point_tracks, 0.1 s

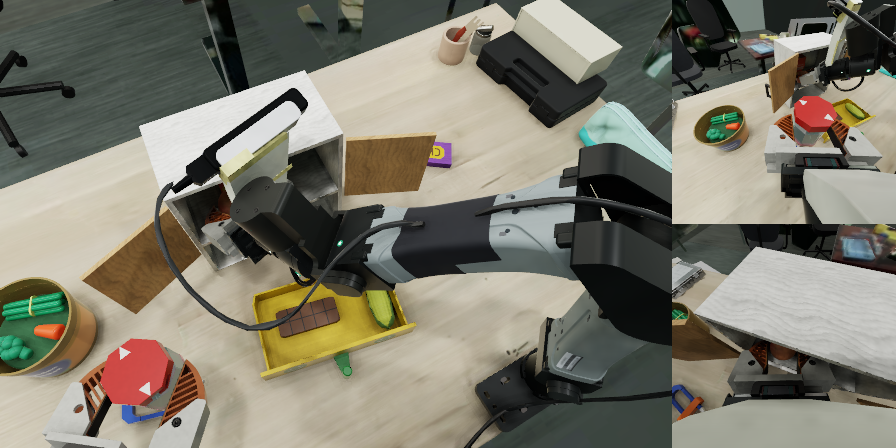R -147 -30 616, -62 -31 72, 70 -64 33, 53. L -204 169 468, 11 -69 72, 99 11 -5, 63. Camera 659, 0 -46 -89
0: (279.0, 228.9, 0.530)
1: (217.2, 219.0, 0.604)
2: (255.6, 188.4, 0.628)
10: (98.9, 497.3, 0.382)
11: (190.4, 378.5, 0.466)
12: (119.0, 369.2, 0.471)

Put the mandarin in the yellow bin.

0: (279.0, 229.0, 0.530)
1: (218.6, 218.3, 0.605)
2: (254.5, 189.6, 0.628)
10: (99.1, 497.3, 0.382)
11: (183.9, 377.7, 0.467)
12: (125.6, 370.1, 0.470)
